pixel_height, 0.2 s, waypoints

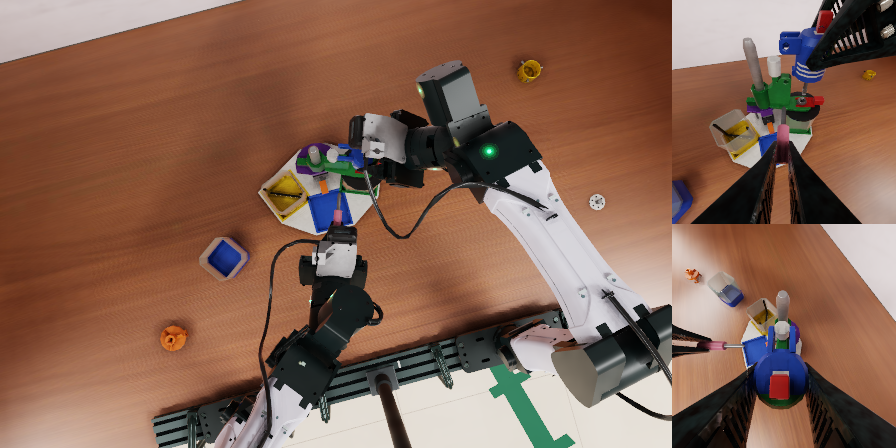R 49 699 136, -68 73 5, 8 0 100, 44. L 3 736 23, 8 50 86, 100 -2 -8, 12. Camera 888, 0 100 4, 100 0 0

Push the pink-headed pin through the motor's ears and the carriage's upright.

R368154182501500501490 L337229151500500500488
